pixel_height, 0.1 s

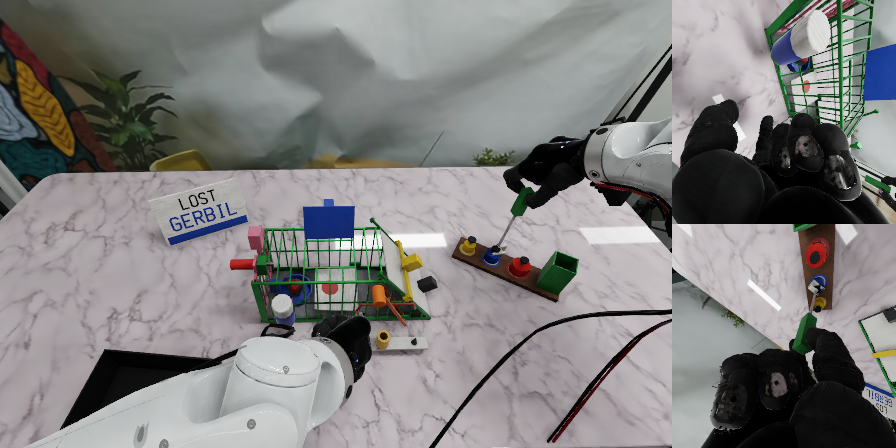R 346 419 467, -18 98 -3, 16 0 -99, 16, tips 3 -134 193, -3 -166 192, 4 -124 128, 12 -119 122, 28 -129 114. L -19 532 215, -46 86 21, 72 23 66, 38, tips -32 132 187, -31 178 186, -11 135 117, 3 131 110, 8 131 91. Camera 615, 1 73 69, 100 -1 0

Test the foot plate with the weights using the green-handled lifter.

R525196195499501500484t500500500i500500500 L320358083500500500502t501500500i500499500m500500500
